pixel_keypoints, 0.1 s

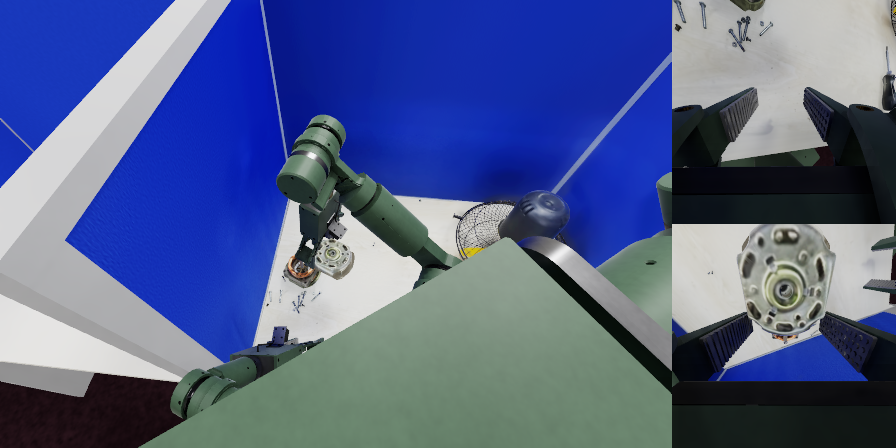R -37 62 737, -7 55 84, -50 71 -50, 77. L -64 271 723, 34 16 93, 94 -12 -32, 56. Base. Head -30 55. Camera 828, 1 -57 -82

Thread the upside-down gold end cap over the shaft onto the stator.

R482497502491520498472561507 L446695500488678498456678501 B500500500 E500499
